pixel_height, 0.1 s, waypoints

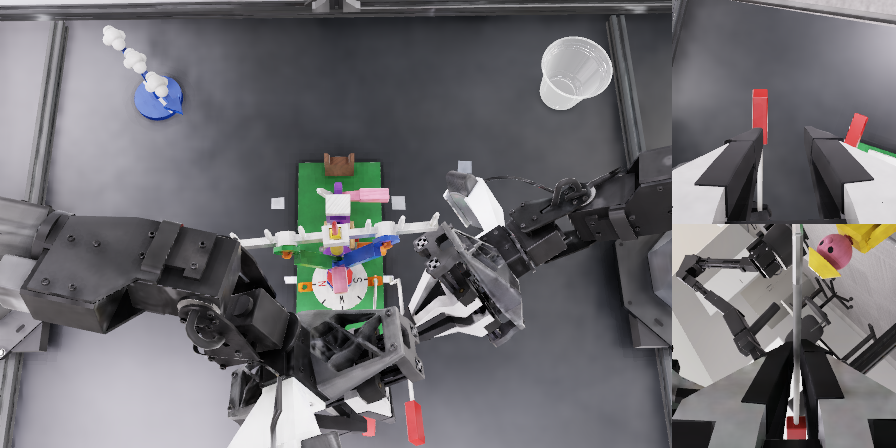R 65 594 64, -80 35 -48, 55 76 -36, 3. L 23 521 -6, 52 74 -42, -85 44 -28, 23. Camera 800, -1 96 29, 100 1 0

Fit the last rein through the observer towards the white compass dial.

R410335206500500500497 L380393279508499497501
